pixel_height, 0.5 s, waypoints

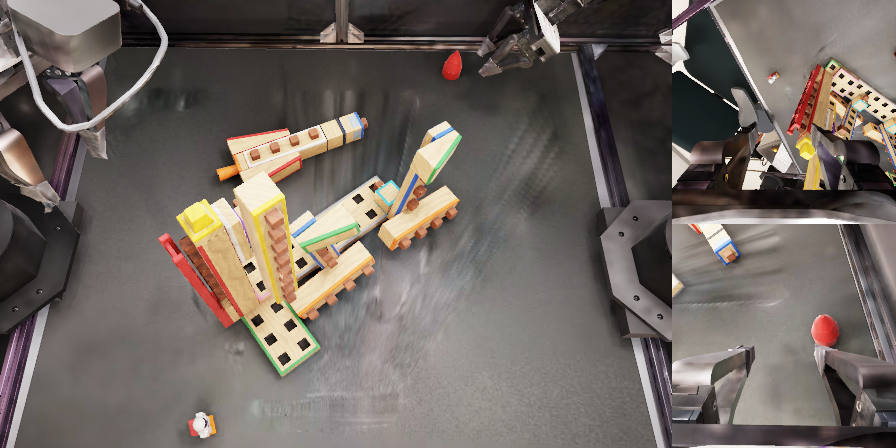R 236 653 581, -71 69 -10, 12 27 96, 49. L -216 381 220, 17 90 -39, 39 30 87, 53. Camera 729, 0 91 41, 100 0 0

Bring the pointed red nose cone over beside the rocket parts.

R482051053531482501501 L043182289534456495501
